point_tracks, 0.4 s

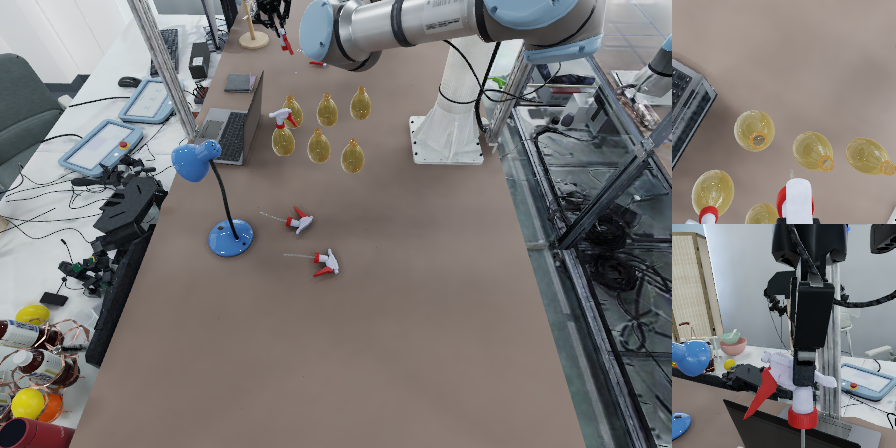R -85 -650 1254, -85 53 2, -42 -69 60, 88. L -182 -631 1223, 25 58 78, 88 -48 8, 17. Camera 1009, -1 -58 -82
0: (340.8, 11.9, 1.252)
1: (316.8, 37.3, 1.222)
2: (304.8, 25.2, 1.286)
10: (266.1, -6.9, 1.130)
11: (285.6, 29.3, 1.224)
12: (275.4, 34.3, 1.221)

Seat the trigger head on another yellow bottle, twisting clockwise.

0: (340.9, 11.9, 1.252)
1: (316.8, 37.3, 1.222)
2: (304.8, 25.3, 1.286)
10: (277.5, 15.2, 1.177)
11: (285.1, 50.8, 1.278)
12: (279.7, 52.3, 1.272)
